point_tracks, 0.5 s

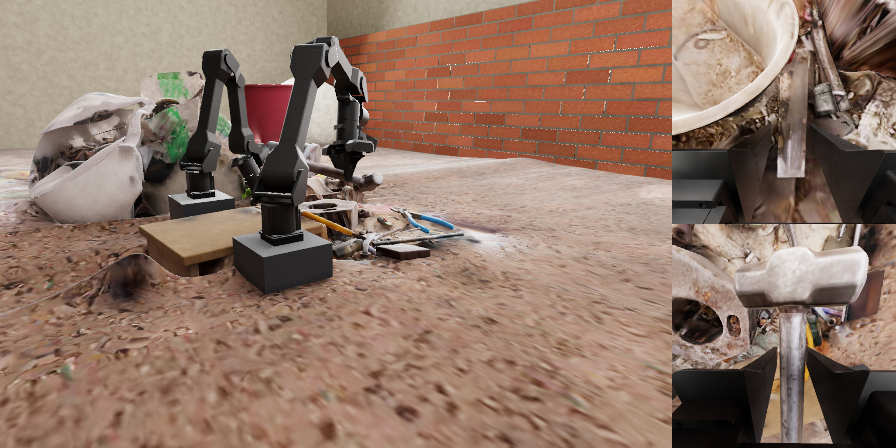R 23 -121 1143, -5 100 7, 43 8 -90, 27. L -207 -36 1433, 42 85 32, 9 31 -95, 42. Camera 480, 0 -96 -27
0: (347.0, 131.2, 1.135)
1: (340.8, 177.8, 1.164)
2: (349.0, 177.6, 1.122)
10: (254.9, 180.8, 1.395)
11: (272.2, 215.9, 1.404)
12: (273.1, 210.3, 1.463)

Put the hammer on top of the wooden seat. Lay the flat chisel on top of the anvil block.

0: (346.9, 131.3, 1.135)
1: (343.0, 177.8, 1.152)
2: (346.4, 177.7, 1.134)
10: (254.9, 181.6, 1.395)
11: (272.3, 216.6, 1.404)
12: (273.1, 211.0, 1.463)
